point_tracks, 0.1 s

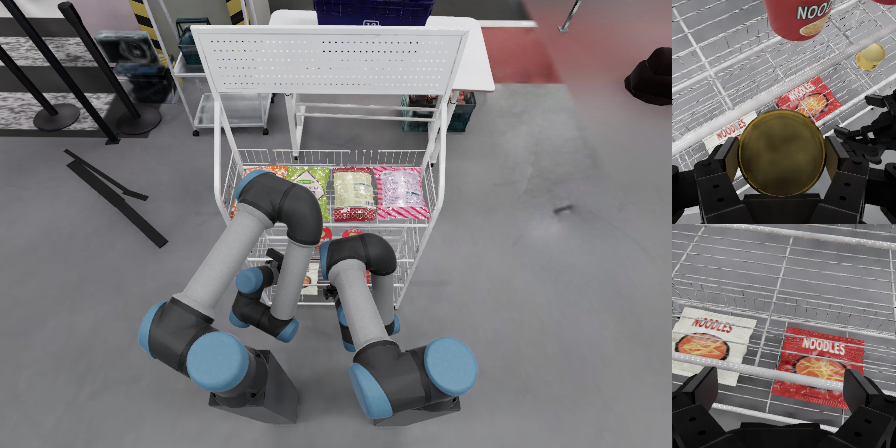R 13 269 1565, -11 -21 97, 99 -15 8, 85. L -171 172 1360, 34 0 94, 84 44 -31, 59. Camera 1033, 0 -53 -85
0: (342.5, 296.7, 1.448)
1: (327.1, 287.5, 1.560)
2: (350.8, 283.6, 1.569)
10: (275.2, 273.5, 1.248)
11: (299.5, 274.4, 1.348)
12: (282.8, 264.5, 1.372)

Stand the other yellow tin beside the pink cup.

0: (346.7, 296.1, 1.456)
1: (332.5, 285.9, 1.571)
2: (356.2, 283.8, 1.575)
10: (276.7, 272.5, 1.238)
11: (293.9, 268.9, 1.350)
12: (284.8, 265.5, 1.358)
